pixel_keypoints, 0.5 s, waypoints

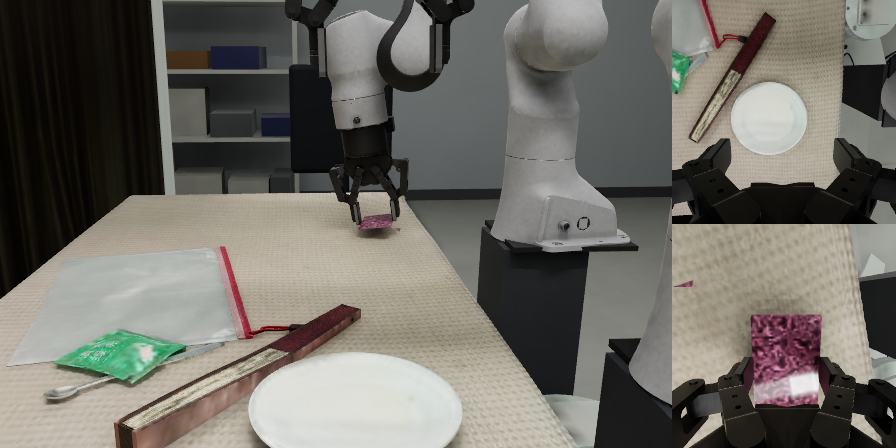R 69 -18 1084, 16 95 25, 97 -11 -23, 54. L 35 -129 509, 4 96 26, 100 -4 1, 85. Camera 304, 0 -96 -26

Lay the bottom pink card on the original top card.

R532392497526497496562489498
